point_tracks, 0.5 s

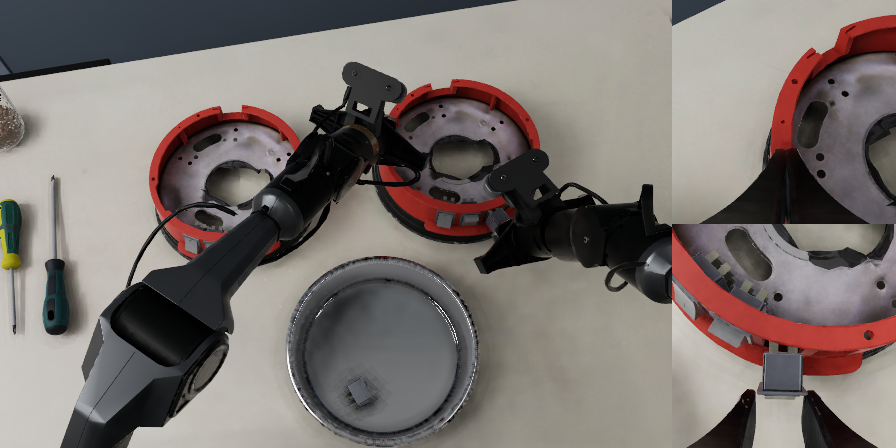R 223 13 858, -21 4 98, 86 -47 20, 24. L 71 -137 911, 41 -35 85, 87 43 -24, 0. Camera 852, -4 -43 -90
0: (558.4, 230.9, 0.741)
1: (494.8, 241.8, 0.854)
2: (522.2, 225.7, 0.863)
10: (354.3, 146.1, 0.809)
11: (394.2, 127.2, 0.908)
12: (381.2, 121.4, 0.913)

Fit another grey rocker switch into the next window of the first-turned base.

0: (556.5, 229.2, 0.744)
1: (500.8, 236.3, 0.859)
2: (513.1, 228.9, 0.863)
